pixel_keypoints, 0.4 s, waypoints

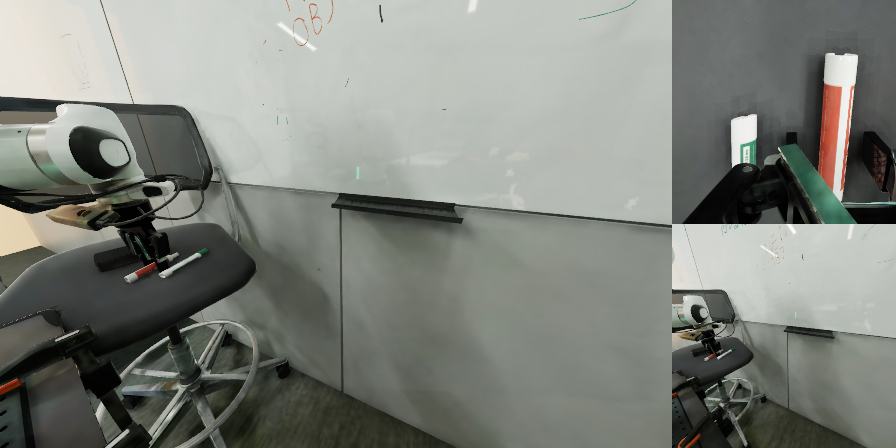R -451 101 538, 4 91 41, -94 -11 33, 48. Camera 302, -2 -93 -38

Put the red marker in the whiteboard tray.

R300495496324562510318559483
